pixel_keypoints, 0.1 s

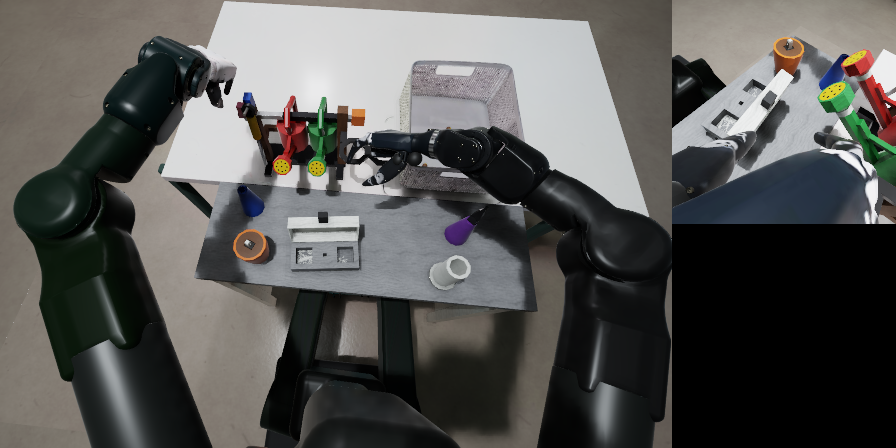R 47 -108 604, -67 54 50, -52 -83 21, 53, tips -15 73 175, -17 143 183, -23 96 122, -42 99 120, -60 102 115. L -244 -270 631, -23 31 92, 19 -91 36, 30, tips -4 97 169, -6 146 179, 4 105 117, 24 109 118, 42 111 116. Camera 717, -1 -36 -93

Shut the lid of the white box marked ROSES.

R558372510529459507505417510t500500500i500500500 L380239488395295493385326490t500501500i500499500
